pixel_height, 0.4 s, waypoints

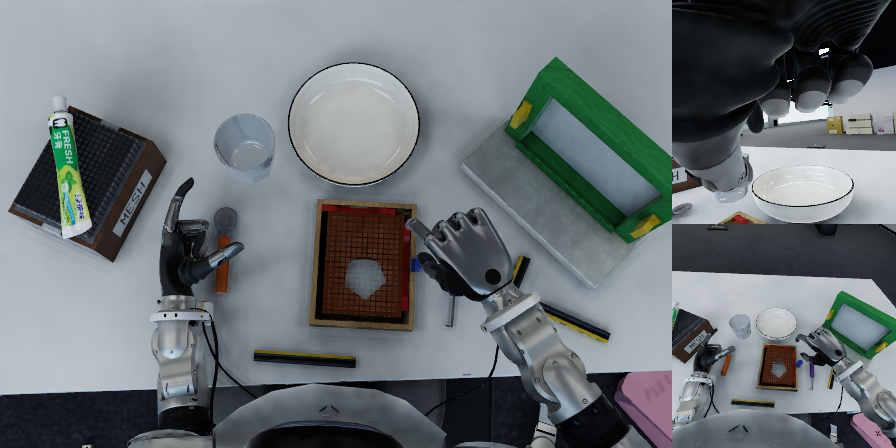R 97 810 190, -57 75 34, 35 59 -72, 32, tips 5 -71 137, 4 -116 136, 13 -74 87, 27 -78 83, 40 -81 75. L -145 857 231, 79 -26 56, -57 5 82, 85, tips -15 44 135, -16 150 126, 5 79 82, 19 82 79, 34 82 75. Camera 947, 0 97 25, 100 0 0

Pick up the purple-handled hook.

R414265128523454466504t500500500i500500500 L219218091500500500501
